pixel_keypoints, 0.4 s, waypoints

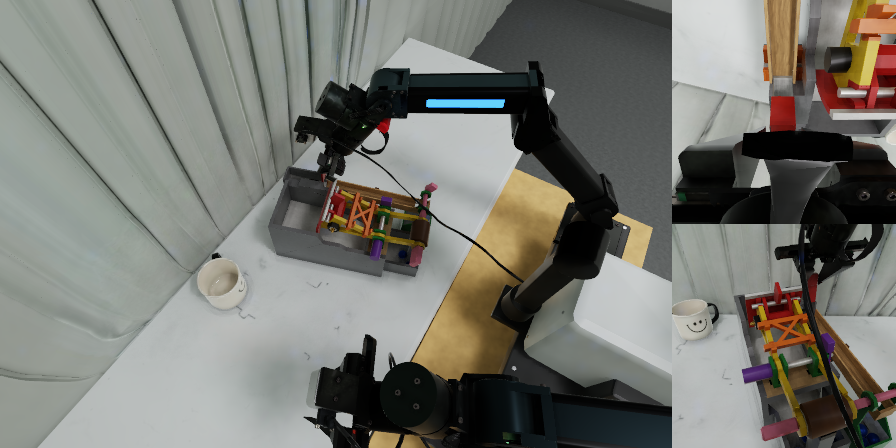R -27 -132 880, -46 36 81, -23 83 -50, 35. L -28 245 545, -83 17 52, -16 84 -52, 43. Camera 874, -1 -52 -86

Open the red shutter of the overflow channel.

R514364490490396488485421492 L559773500476804497484725502
